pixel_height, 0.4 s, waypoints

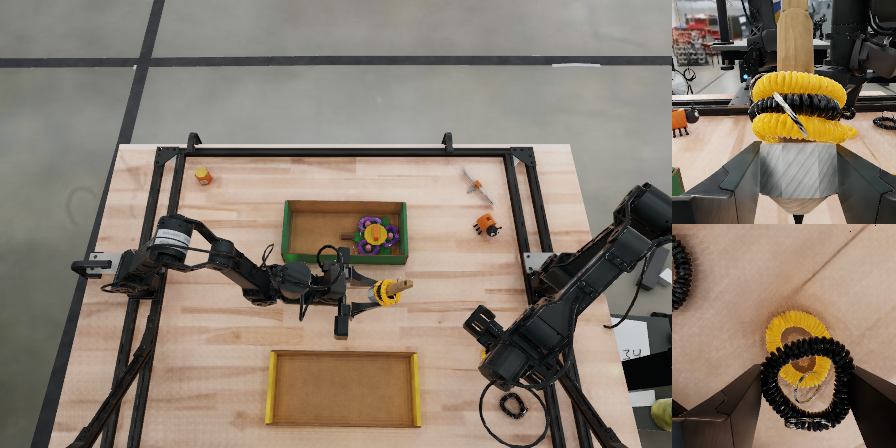R 334 1000 146, 0 100 -3, -72 2 69, 43. L 76 927 254, 100 4 -3, -3 0 -100, 36. Camera 1047, -1 91 41, 100 1 0

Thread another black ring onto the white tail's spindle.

R488351066495512509457 L378294119501500499464
